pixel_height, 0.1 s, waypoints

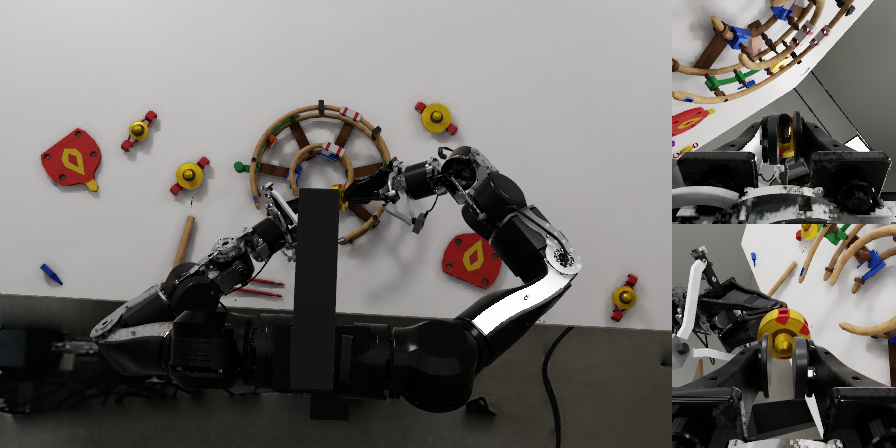R 27 1390 261, -86 47 -21, 35 83 44, 16. L -29 1411 251, 71 37 60, -31 -60 74, 13. Camera 1560, 0 99 15, 100 0 0

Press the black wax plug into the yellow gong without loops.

R354194169500500499484 L318202144499498503487
